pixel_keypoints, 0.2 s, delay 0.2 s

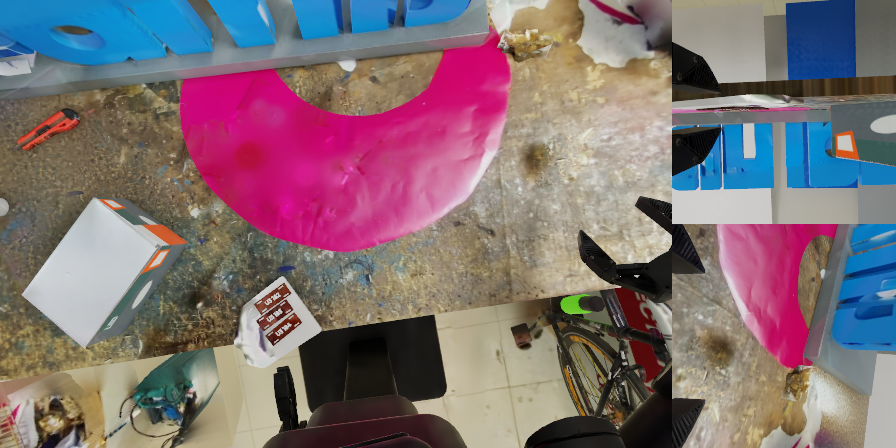R 444 -21 668, -37 -70 61, 86 -50 -4, 103. L -114 319 842, -19 -98 4, -2 -4 -100, 32. Camera 852, -6 -1 -100

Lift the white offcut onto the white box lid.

L458808507446731509449719502
